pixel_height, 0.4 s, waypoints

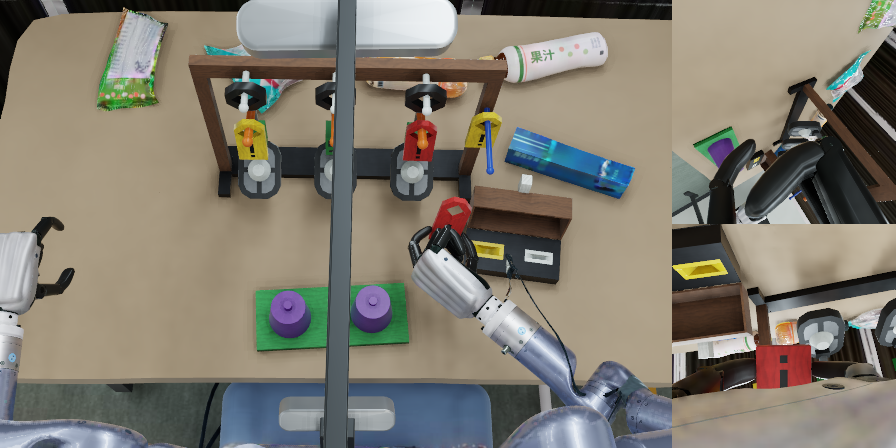R 159 1129 442, 8 54 84, -98 -13 17, 41, tips -12 89 134, -25 118 152, -27 73 96, -43 81 86, -57 79 69. L -384 1102 407, 64 59 49, -15 -54 83, 54, tips 24 79 132, 44 123 147, 37 72 86, 53 78 76, 67 77 62. Camera 1278, 0 93 38, 100 0 0

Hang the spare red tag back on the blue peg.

R476214176528488485484t500500501i500500500m500500500 L063251175500500500503t500501499i500500500m500500500
